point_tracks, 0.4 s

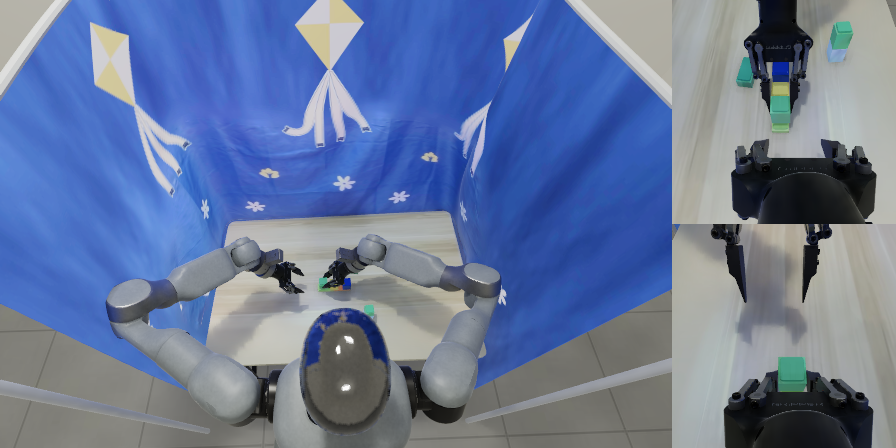R -47 225 1428, -57 47 68, -7 -84 53, 31. L -121 217 1368, 56 41 72, 6 85 -53, 65. Camera 1384, 1 -53 -85
0: (341.8, 270.9, 1.347)
1: (324.0, 289.4, 1.414)
2: (323.3, 276.9, 1.441)
10: (281.0, 273.1, 1.281)
11: (302.9, 294.5, 1.346)
12: (302.7, 272.7, 1.390)

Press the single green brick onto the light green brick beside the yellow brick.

0: (340.5, 271.9, 1.356)
1: (322.5, 286.4, 1.431)
2: (322.3, 281.5, 1.442)
10: (281.0, 273.1, 1.281)
11: (302.9, 294.6, 1.345)
12: (302.7, 272.7, 1.390)
